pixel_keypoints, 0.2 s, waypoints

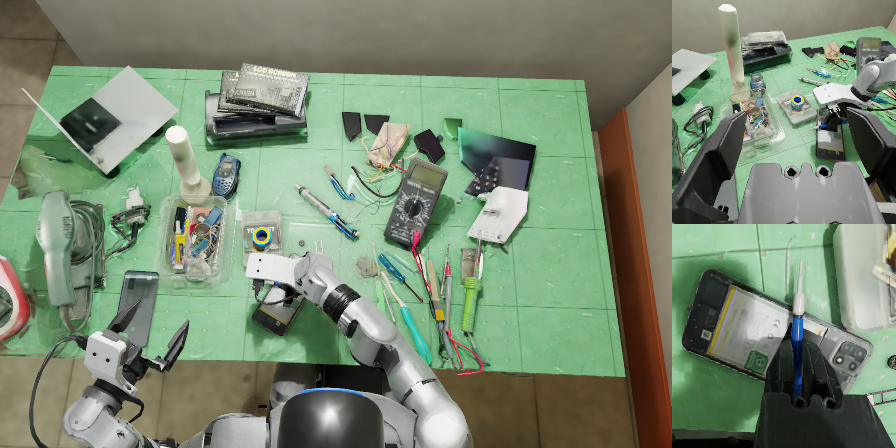R -102 125 1083, -39 25 89, 14 -94 32, 9. L -273 143 809, 37 -75 55, 93 33 -18, 84. Camera 1091, 1 -31 -95

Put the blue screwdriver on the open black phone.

R471576500450598501452581499 L279743500353654500298620499
